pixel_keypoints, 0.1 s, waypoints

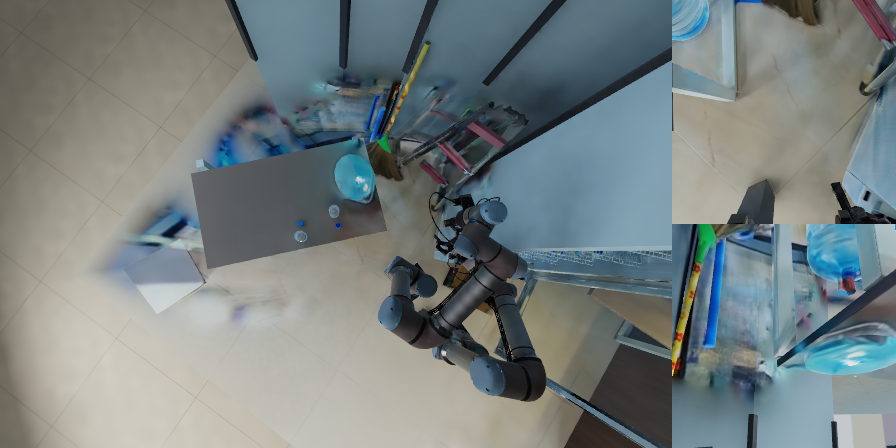R 502 27 1264, -52 -73 44, -83 56 -6, 87. L 495 -5 1136, 0 11 99, 98 -19 2, 50. Camera 1488, 0 -10 -99

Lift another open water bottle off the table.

R623538499613500499597517500 L610463516606463516591479513
